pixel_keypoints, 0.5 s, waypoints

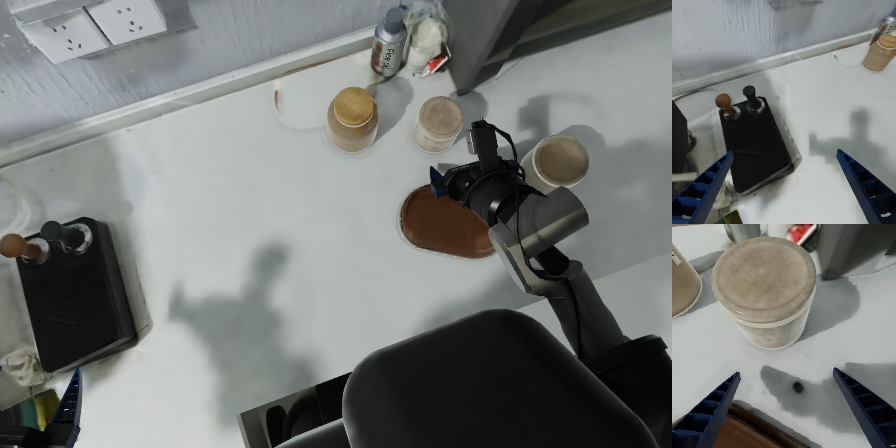R 231 -113 933, -18 -45 88, 96 -27 6, 92. L -386 196 630, 4 -68 73, 100 4 -1, 101. Camera 919, 0 -21 -98

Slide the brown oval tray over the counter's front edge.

R647454521593430520645408519
